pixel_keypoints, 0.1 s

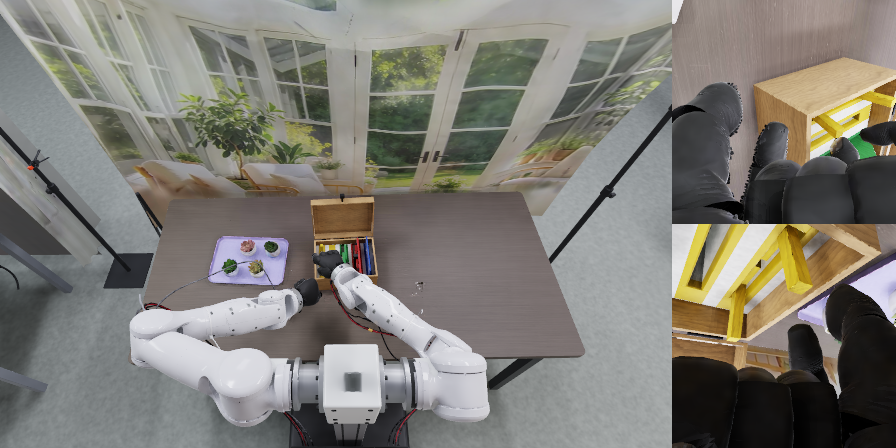R -61 156 1393, -67 38 64, 5 88 -47, 17, tips 14 -128 193, 15 -158 188, -2 -123 118, 10 -123 107, 24 -120 99. L -107 244 1343, -20 34 92, 71 -59 38, 24, tips -20 123 196, -19 156 194, -28 122 116, -12 121 111, 6 120 103. Camera 1365, -2 -57 -82

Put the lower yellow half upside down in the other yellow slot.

R515534497488545487488563478t501499500i500501500 L474595500475598501464613498t500500500i500500500
